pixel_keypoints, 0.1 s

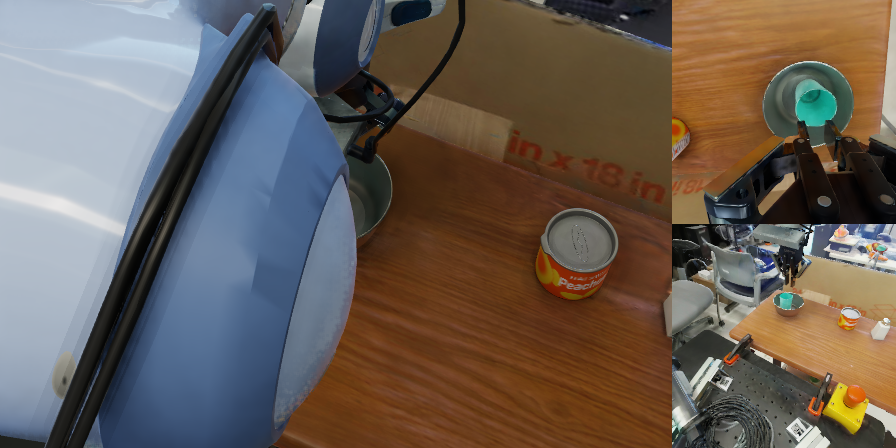R -8 -69 938, 2 50 87, -87 -42 26, 22. Camera 900, 0 -51 -86

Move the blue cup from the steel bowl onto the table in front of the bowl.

R484257508530416501447358512
